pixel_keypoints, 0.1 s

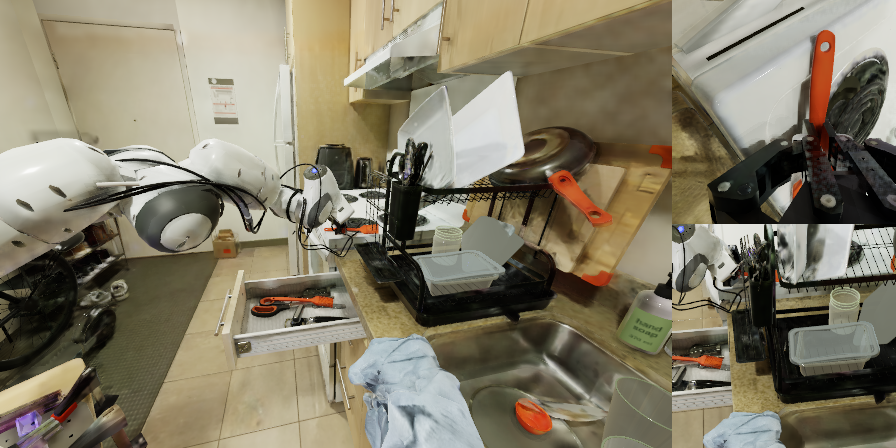R 33 19 997, 27 49 83, 6 -87 49, 10. Camera 432, 1 -93 -35

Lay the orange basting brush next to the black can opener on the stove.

R501481499508507503508501497
